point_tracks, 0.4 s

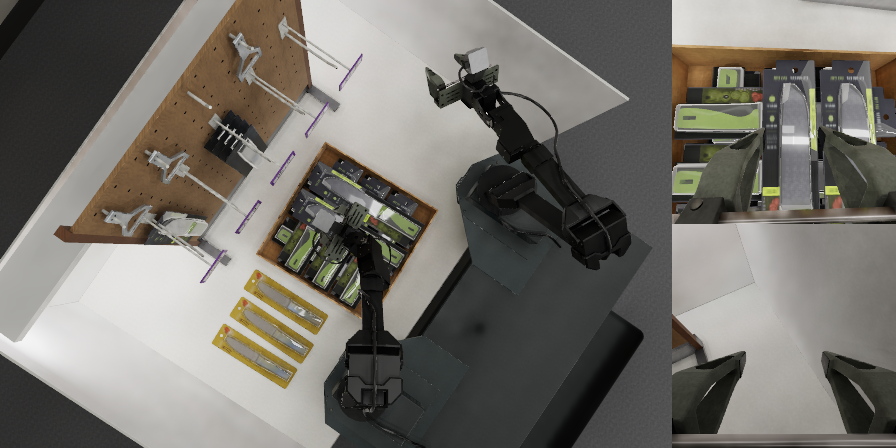R 247 -362 1184, -41 -69 60, 89 -44 12, 69. L -14 -3 1323, -43 -27 86, 50 -87 -3, 53. Camera 1436, 0 -5 -100
0: (474.0, 94.2, 1.113)
1: (427.0, 73.7, 1.179)
2: (460.7, 58.2, 1.189)
10: (351.8, 236.7, 1.220)
11: (337.6, 210.4, 1.322)
12: (323.3, 235.2, 1.324)

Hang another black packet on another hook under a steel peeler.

0: (474.0, 94.2, 1.113)
1: (427.0, 73.8, 1.179)
2: (460.6, 58.2, 1.189)
10: (355.7, 236.4, 1.231)
11: (343.3, 210.1, 1.335)
12: (328.3, 234.8, 1.337)
